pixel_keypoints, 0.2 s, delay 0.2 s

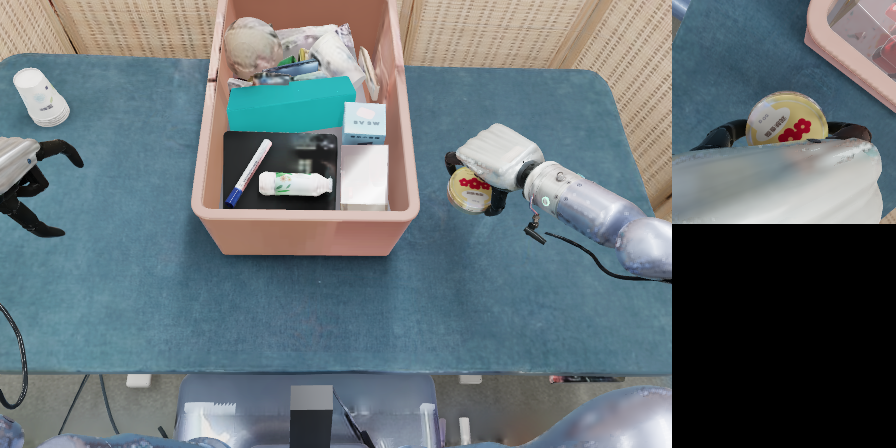R 214 -51 783, -9 48 88, -58 -74 34, 73, tips -1 85 131, -10 145 143, -21 77 98, -34 85 78, -49 82 69. L -357 -33 660, 38 34 86, 9 -94 33, 89, tips -11 74 138, -1 150 141, 12 80 93, 28 85 80, 45 83 72. Camera 845, 6 -47 -88

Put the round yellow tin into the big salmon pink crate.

R629346476615440490594407470i500500500 L143400500242404501218525498t500500500i500500500
